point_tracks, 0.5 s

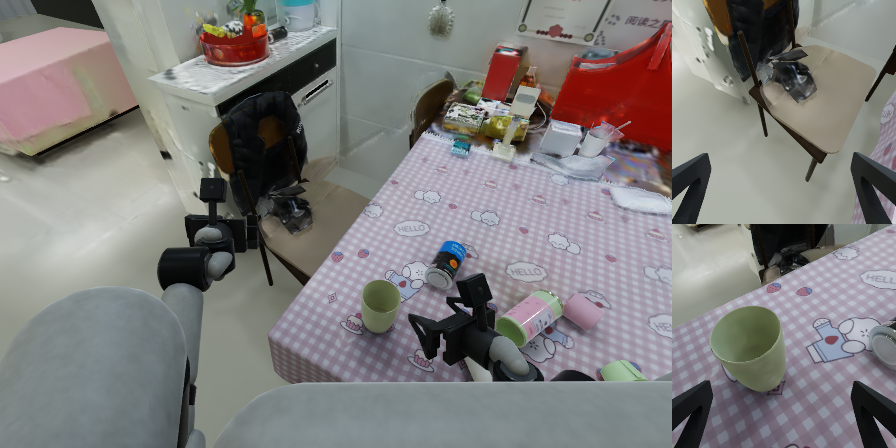R 177 159 607, -46 -25 85, 88 -25 40, 88. L -221 -1 707, -1 -27 96, 100 0 1, 89. Base. Camera 698, 0 -70 -72
0: (488.6, 348.4, 0.504)
1: (409.4, 321.7, 0.585)
2: (454.7, 300.9, 0.628)
10: (212.3, 241.6, 0.591)
11: (257.9, 223.6, 0.707)
12: (206.4, 223.4, 0.707)
base: (0.000, 0.000, 0.000)

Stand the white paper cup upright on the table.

0: (526.7, 327.8, 0.477)
1: (442.2, 328.4, 0.564)
2: (485.7, 316.0, 0.607)
10: (212.4, 241.7, 0.592)
11: (257.9, 223.7, 0.708)
12: (206.5, 223.5, 0.707)
